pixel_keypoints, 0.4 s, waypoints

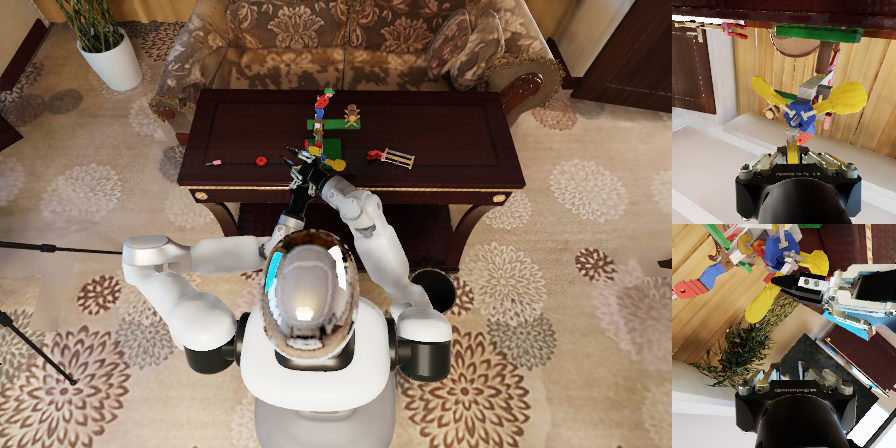R -144 -202 1067, -70 -57 44, -49 82 29, 26. L -61 -192 1141, 35 -93 8, -90 -32 29, 15. Camera 1054, 1 -49 -87

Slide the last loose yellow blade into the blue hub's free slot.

R478426500454381499445406501 L466455505477400503482403507
